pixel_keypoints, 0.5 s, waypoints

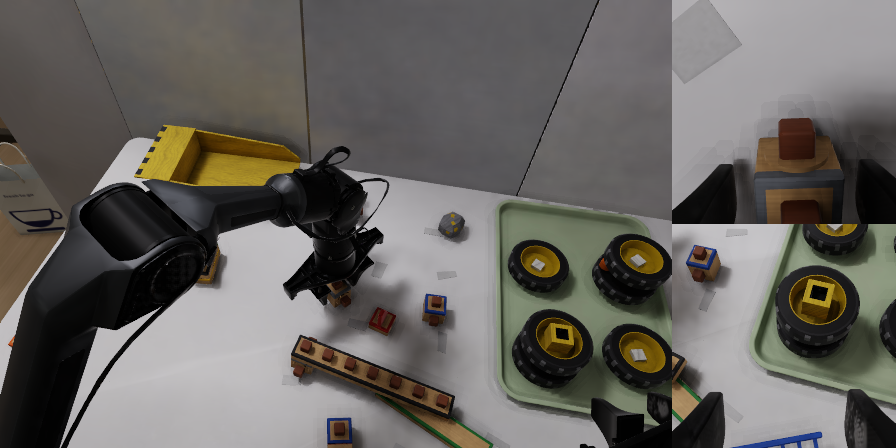R 275 173 473, -7 -12 99, 100 -7 6, 51. L -1 97 777, 1 61 79, 81 -47 35, 50. Camera 693, 0 -62 -78

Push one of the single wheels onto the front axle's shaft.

R881879500757778500824769499 L498516479519567483480605482
